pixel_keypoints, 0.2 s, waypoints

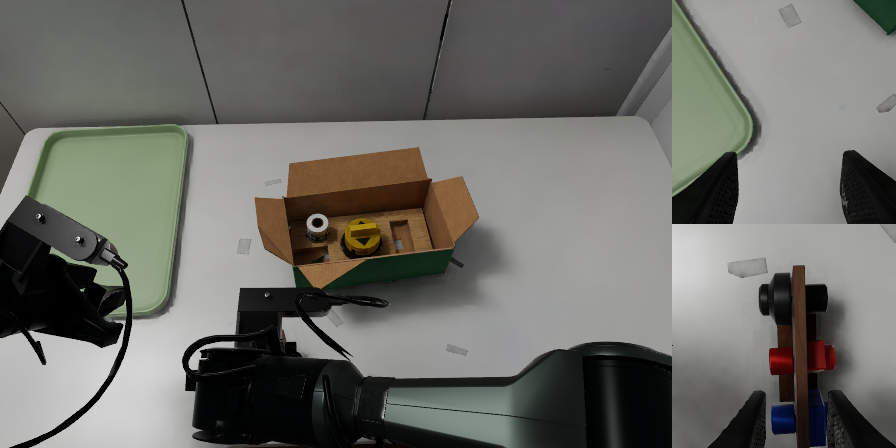R -75 179 582, -1 23 97, 100 0 1, 26. L -254 69 532, 28 1 96, 87 41 -26, 42. Camera 698, 0 -53 -85

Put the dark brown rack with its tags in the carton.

R424732501422721501457721500 L165616498287610501248574497
